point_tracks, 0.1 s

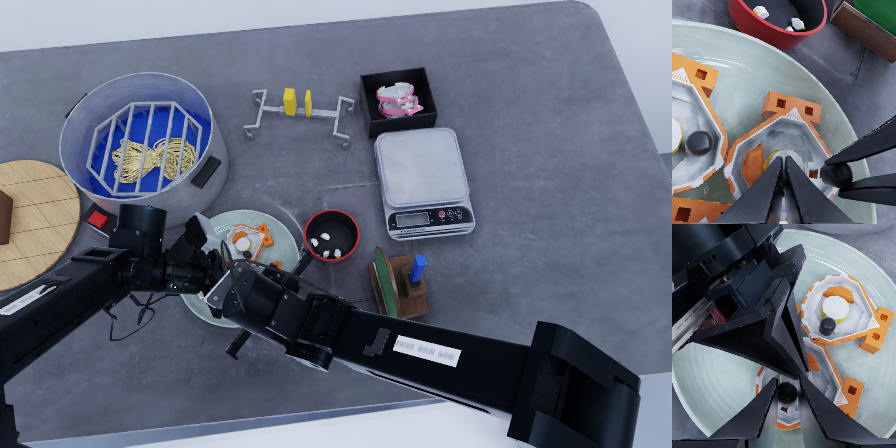R -123 99 726, -45 -13 88, 61 -76 20, 12. L -139 89 762, 78 14 61, 45 56 -70, 0. Camera 763, -2 -40 -92
0: (282.3, 312.5, 0.620)
1: (247.6, 297.7, 0.723)
2: (261.3, 281.0, 0.730)
10: (174.3, 274.3, 0.688)
11: (250.8, 284.1, 0.755)
12: (246.7, 276.1, 0.769)

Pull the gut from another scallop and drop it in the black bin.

0: (286.0, 310.5, 0.594)
1: (252.2, 292.2, 0.698)
2: (261.1, 281.4, 0.702)
10: (174.0, 275.9, 0.691)
11: (249.3, 286.0, 0.759)
12: (245.1, 278.0, 0.773)
